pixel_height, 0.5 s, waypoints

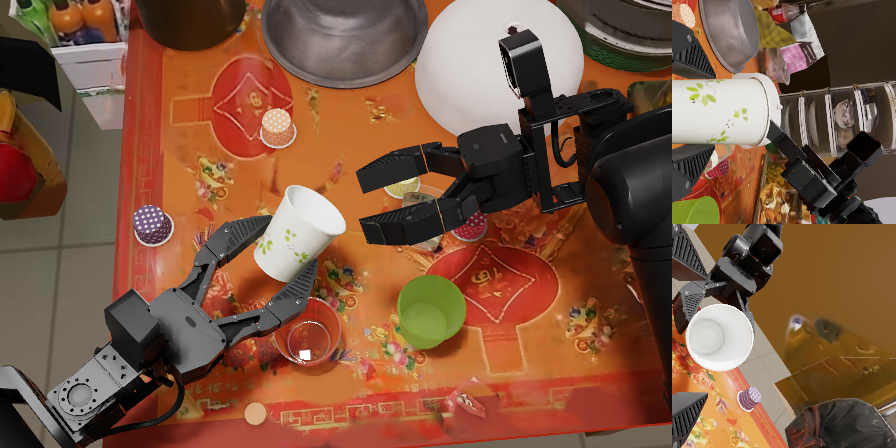R 17 602 288, -95 26 -19, 0 58 82, 98. L -51 642 262, 67 16 72, 71 11 -69, 62. Camera 782, 0 91 41, 100 0 0

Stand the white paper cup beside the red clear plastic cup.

R302225164500500500499 L289246140500500500489
